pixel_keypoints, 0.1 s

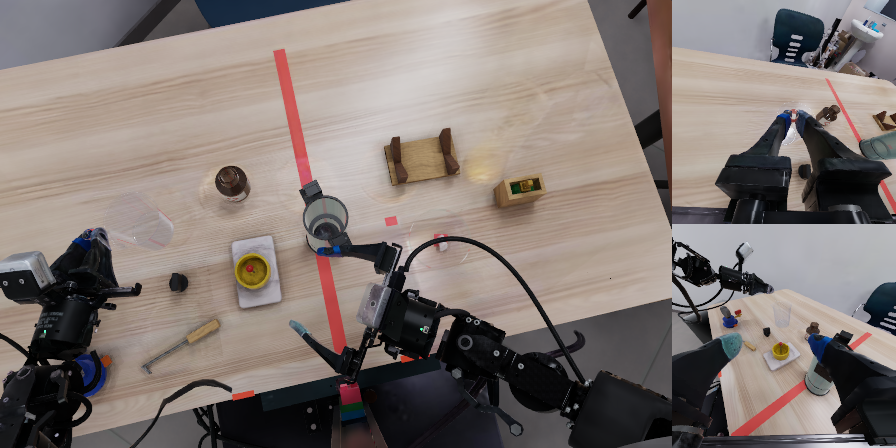R -32 75 604, -93 -32 19, 35 -91 20, 83. L -303 12 646, 3 -86 51, 97 -10 -22, 5. Camera 779, 1 -21 -98

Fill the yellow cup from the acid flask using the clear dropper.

R569648500456659499489533501 L215635411258493431243495428
